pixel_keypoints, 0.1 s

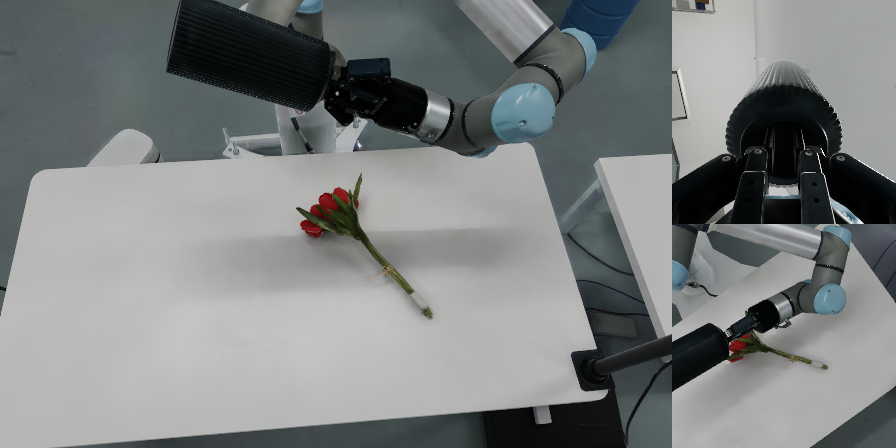R -28 -204 673, -89 -18 -42, 46 -40 -80, 19. Camera 976, 1 -44 -90

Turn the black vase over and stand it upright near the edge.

R529319511453286493477248476
